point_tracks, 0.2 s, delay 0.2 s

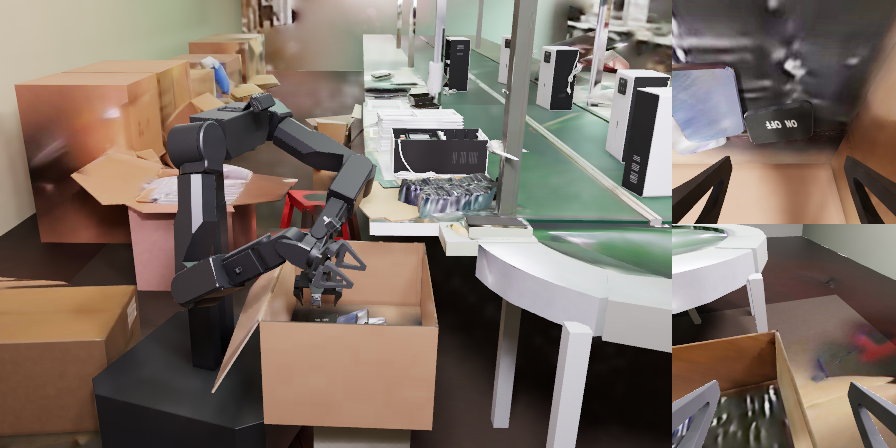R 43 115 1451, 89 42 -17, -32 32 -89, 99. L -49 224 1833, 0 79 61, -100 -3 4, 89. Camera 631, 0 -94 -34
0: (308.3, 252.0, 1.472)
1: (362.4, 264.9, 1.504)
2: (346.7, 285.3, 1.398)
10: (317.9, 270.7, 1.760)
11: (299.8, 301.4, 1.835)
12: (337.8, 302.5, 1.831)

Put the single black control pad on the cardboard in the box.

0: (308.3, 251.9, 1.472)
1: (362.4, 264.9, 1.505)
2: (346.8, 285.3, 1.398)
10: (318.2, 229.5, 1.718)
11: (299.8, 263.5, 1.791)
12: (338.6, 264.7, 1.785)
